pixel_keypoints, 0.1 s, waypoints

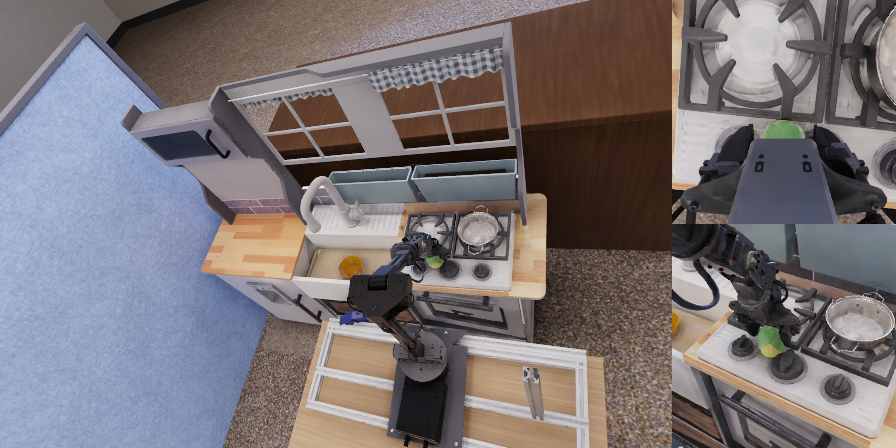R 250 81 1043, 45 20 87, 89 -9 -44, 49. Camera 966, -41 -52 -75

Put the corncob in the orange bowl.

R584536502584548499608545502
